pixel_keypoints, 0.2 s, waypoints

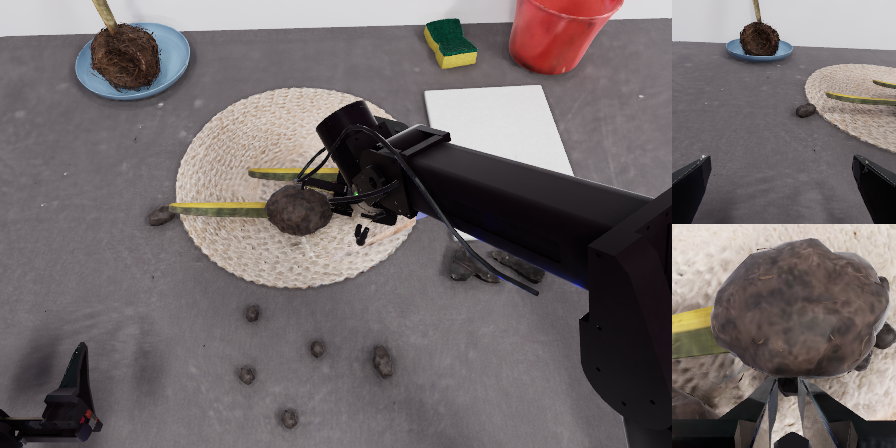R 37 -30 700, -6 7 100, 98 22 4, 13. L -303 133 495, 2 -69 72, 100 -2 -5, 92. Camera 602, 0 -54 -84

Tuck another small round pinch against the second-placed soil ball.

R538454503518467503536473502 L140874500
